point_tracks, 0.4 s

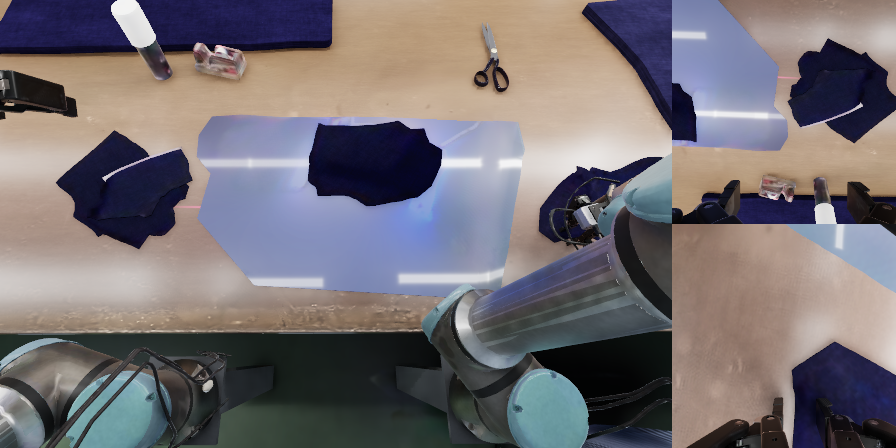R 563 28 790, 0 38 93, -23 -90 37, 30. L -378 -146 418, 1 -14 99, -100 3 1, 87. Camera 756, 0 -38 -93
0: (608.5, 215.4, 0.679)
1: (575.2, 245.2, 0.781)
2: (564.9, 226.1, 0.799)
10: (-80.2, 81.9, 0.299)
11: (-3.0, 110.9, 0.419)
12: (80.6, 108.0, 0.417)

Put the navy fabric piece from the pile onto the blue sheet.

0: (610.2, 214.0, 0.675)
1: (573.6, 238.3, 0.783)
2: (569.5, 230.7, 0.790)
